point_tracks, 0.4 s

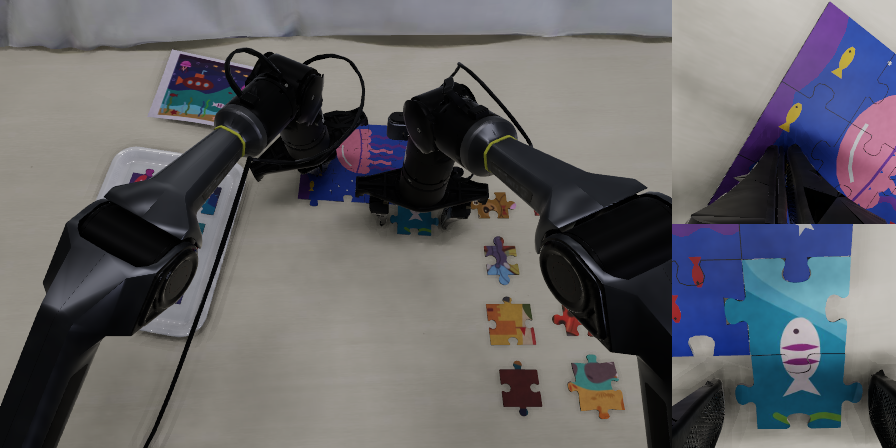R 106 -11 845, -1 46 89, 100 6 -2, 74. L -28 -85 881, 11 28 95, 89 -46 3, 4. Camera 754, 0 -47 -88
0: (426.8, 168.0, 0.738)
1: (379.8, 213.9, 0.846)
2: (449.6, 218.1, 0.843)
10: (302.1, 126.9, 0.766)
11: (323.8, 159.9, 0.881)
12: (308.8, 167.7, 0.880)

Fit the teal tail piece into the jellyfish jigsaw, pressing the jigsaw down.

0: (437.8, 151.6, 0.690)
1: (376.7, 202.4, 0.798)
2: (471.1, 207.9, 0.795)
10: (298.7, 116.5, 0.746)
11: (334.3, 145.4, 0.861)
12: (293.1, 166.7, 0.859)
